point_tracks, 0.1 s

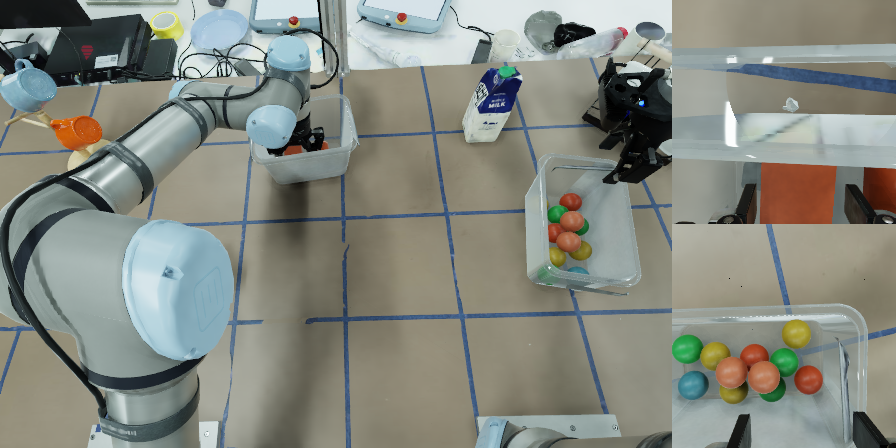R 488 -109 656, 5 41 91, 20 -90 39, 71. L -103 -165 919, -7 43 90, 99 -10 12, 63. Camera 795, -5 -41 -91
0: (657.5, 118.1, 0.547)
1: (610.2, 184.9, 0.638)
2: (605.2, 142.5, 0.674)
10: (293.3, 126.0, 0.812)
11: (311.5, 157.0, 0.924)
12: (278.5, 159.5, 0.914)

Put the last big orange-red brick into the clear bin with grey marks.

0: (657.5, 118.2, 0.547)
1: (610.1, 184.9, 0.638)
2: (605.3, 142.5, 0.674)
10: (292.1, 121.3, 0.797)
11: (310.7, 153.3, 0.909)
12: (277.1, 155.9, 0.899)
